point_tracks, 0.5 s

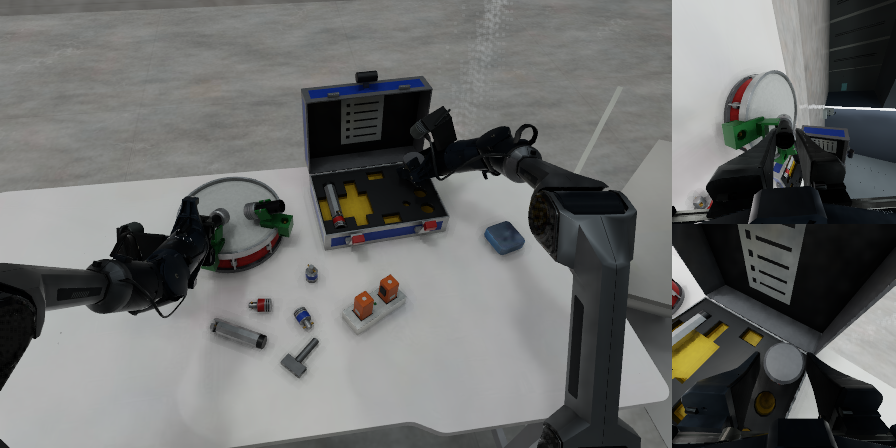R 163 -126 960, -51 -2 86, 74 -51 43, 57. L -223 8 778, 2 -32 95, 11 -94 -32, 24. Camera 723, 2 -65 -76
0: (457.2, 156.9, 0.857)
1: (402.0, 171.8, 0.943)
2: (426.8, 154.9, 0.977)
10: (179.3, 255.9, 0.664)
11: (203.6, 216.2, 0.771)
12: (203.0, 240.7, 0.785)

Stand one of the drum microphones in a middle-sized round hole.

0: (457.2, 156.9, 0.857)
1: (401.9, 171.9, 0.943)
2: (427.0, 154.8, 0.977)
10: (178.3, 244.1, 0.654)
11: (202.0, 206.7, 0.760)
12: (202.1, 217.9, 0.768)
